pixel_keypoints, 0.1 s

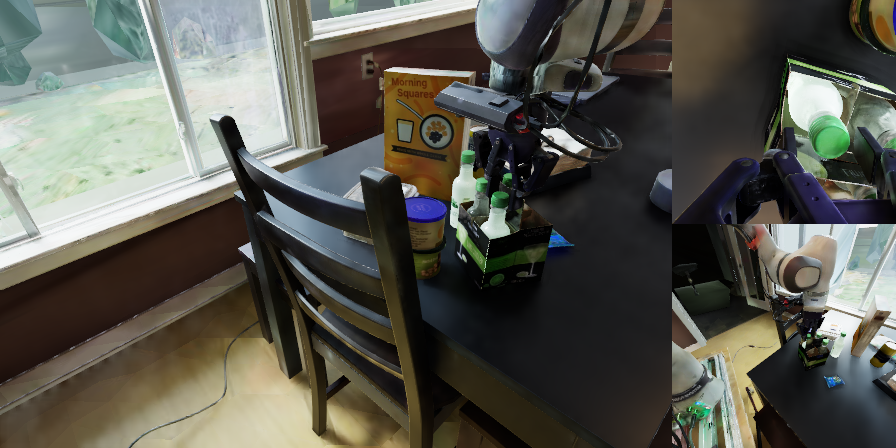R 265 -44 633, 8 83 55, -43 -47 77, 45. Camera 489, -8 -84 -54

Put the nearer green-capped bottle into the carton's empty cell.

R686293447687425453658405451
